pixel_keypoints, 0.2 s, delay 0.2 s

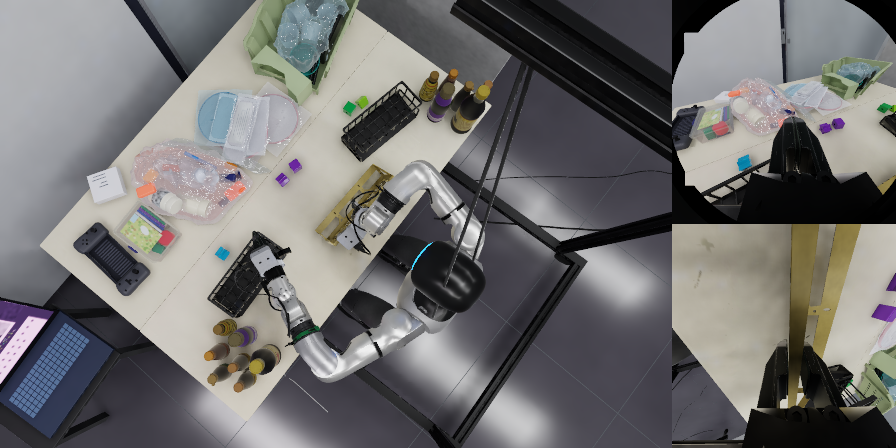R 56 -19 1374, -26 -8 96, -71 -66 -25, 10. L -201 28 1212, -46 -82 34, 88 -46 7, 0. Camera 1410, 0 -16 -99

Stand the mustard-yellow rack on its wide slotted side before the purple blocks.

R515502505502495501498489501 L440578500424514500417519500
